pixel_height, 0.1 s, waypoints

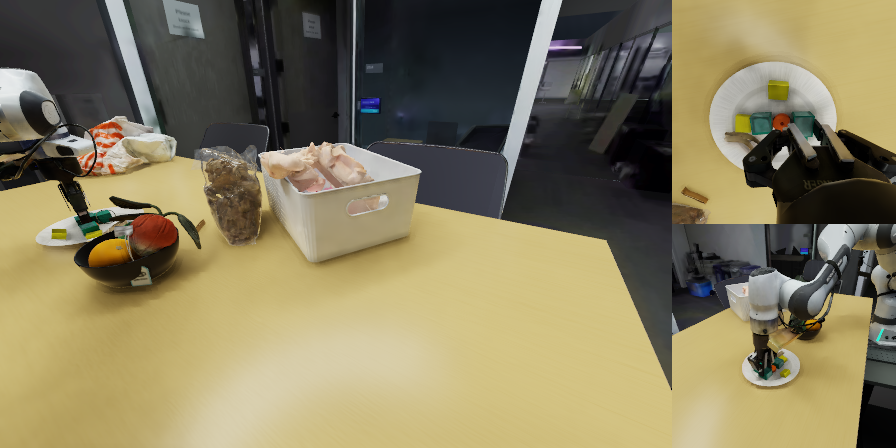R -689 312 676, -4 100 3, -73 -4 68, 36. Camera 341, -1 46 89, 100 2 0

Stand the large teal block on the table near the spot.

R077201075500500500464
